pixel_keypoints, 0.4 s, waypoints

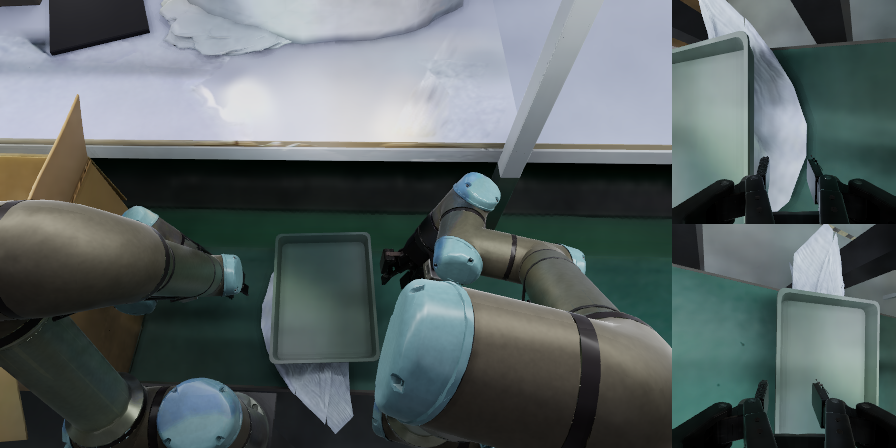R 128 123 1010, -38 58 72, -92 -18 -34, 43. L -234 158 1089, 47 51 72, -88 29 38, 38. Camera 1167, -4 -53 -85

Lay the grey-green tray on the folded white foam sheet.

done
